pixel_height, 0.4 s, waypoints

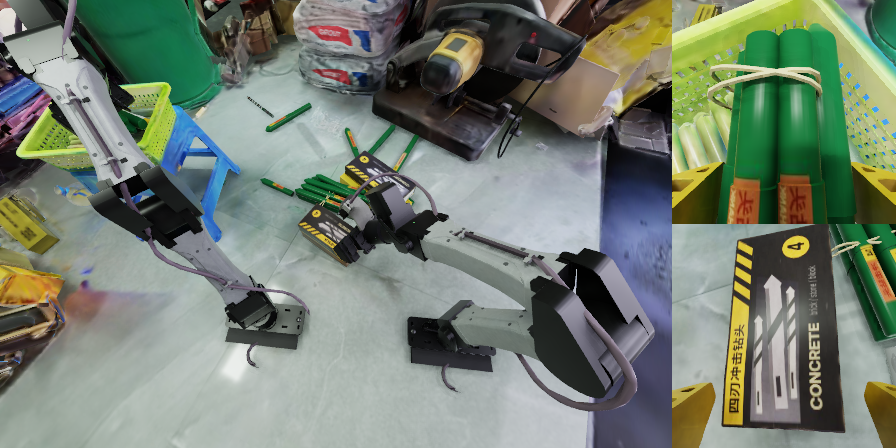R 7 612 295, -59 75 29, 60 17 78, 93. L -530 357 469, -63 71 31, 44 0 90, 72. Camera 712, -4 88 47, 100 5 0

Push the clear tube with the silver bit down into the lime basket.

R350237092497499506501 L112128325492500490514
